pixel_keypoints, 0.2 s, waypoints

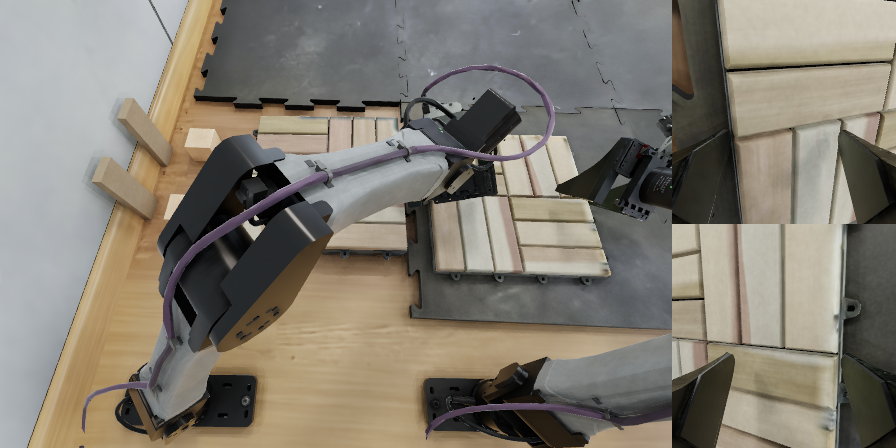R 440 -56 557, -30 -35 89, 90 21 38, 87. L 212 -59 577, 36 -11 93, 92 -13 -37, 87. Camera 560, -1 -40 -92

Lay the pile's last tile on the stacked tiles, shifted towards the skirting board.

R821488503721444497754469504 L619446460656436457596452467
